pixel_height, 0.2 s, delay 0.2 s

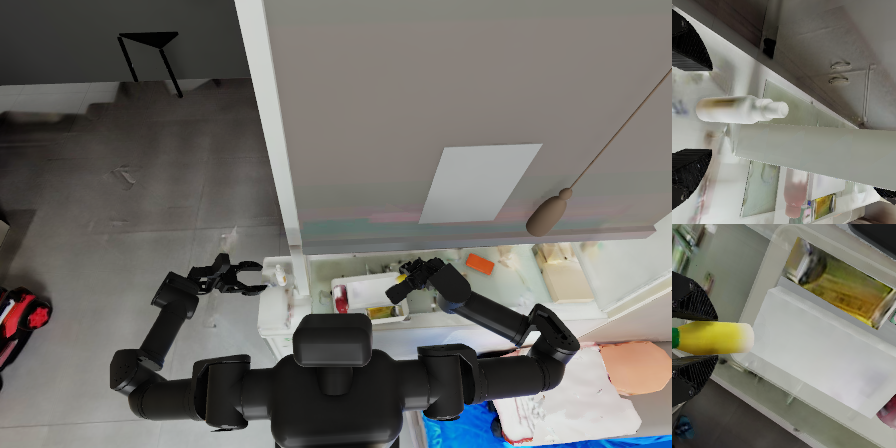R 245 1200 543, -6 92 38, -59 -34 73, 31. L -265 1245 558, 80 53 26, 31 0 -95, 70. Camera 1331, 0 85 53, 100 0 0

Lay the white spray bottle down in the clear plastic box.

R380290122468504550486 L262278086500500500501
